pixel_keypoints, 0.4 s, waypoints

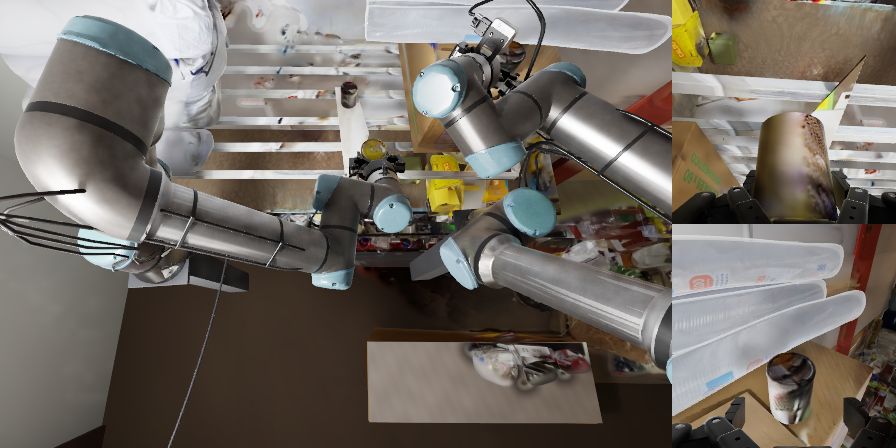R 337 -333 655, 62 -44 65, 71 68 -21, 88. L 99 -191 858, -5 -57 82, -100 7 -1, 69. Camera 1434, 0 -28 -96

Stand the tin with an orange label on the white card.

R641275500640244499679286501 L530356566513338557529334558
